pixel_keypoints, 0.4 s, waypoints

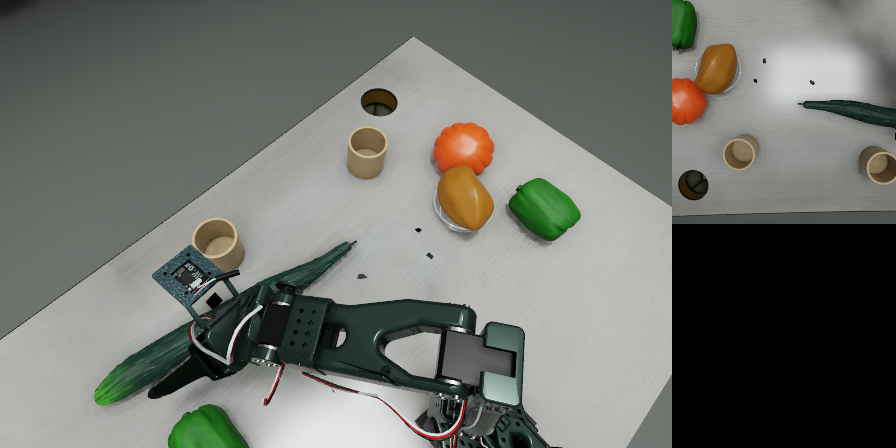R -136 124 457, -56 26 79, 61 -52 60, 82. Camera 553, 2 -45 -89

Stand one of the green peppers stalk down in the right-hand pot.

R416795386348862425442753423
